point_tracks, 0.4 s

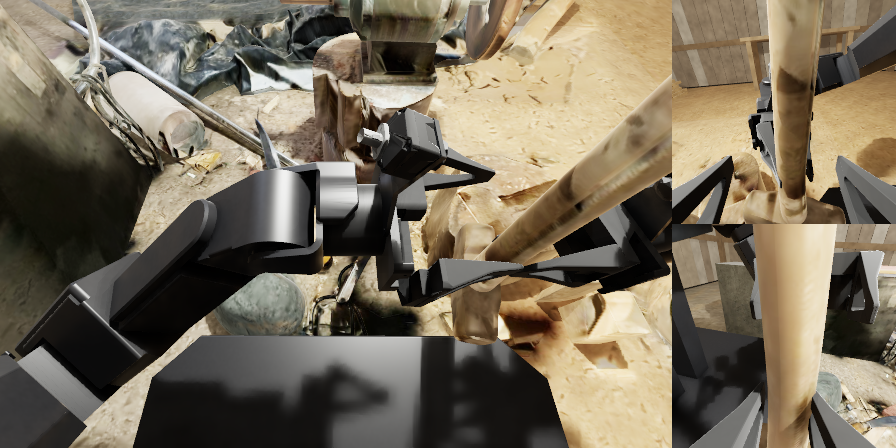R 171 28 285, -98 22 -2, -20 -87 45, 31. L 124 -4 241, 100 -1 4, 2 91 -42, 80. Base. Camera 759, 1 -50 -87
0: (635.7, 226.0, 0.287)
1: (527.9, 278.9, 0.273)
2: (502.8, 229.9, 0.296)
10: (341.4, 220.4, 0.237)
11: (505.8, 280.3, 0.220)
12: (476.4, 168.0, 0.262)
base: (0.000, 0.000, 0.000)

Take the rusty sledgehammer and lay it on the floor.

0: (635.3, 225.6, 0.287)
1: (519.0, 261.6, 0.281)
2: (509.4, 242.4, 0.290)
10: (385.8, 232.0, 0.241)
11: (552.5, 289.3, 0.222)
12: (516.6, 179.1, 0.263)
